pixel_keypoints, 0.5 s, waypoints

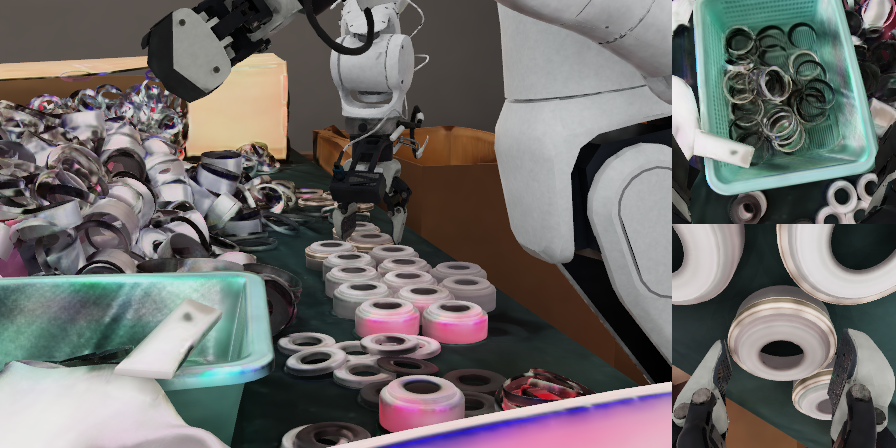R 50 20 1341, 0 98 20, -94 -7 33, 70. L -125 -117 739, -82 55 17, 5 -22 97, 120. Camera 317, 0 -98 -20

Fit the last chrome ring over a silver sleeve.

R536397500569526499501518501
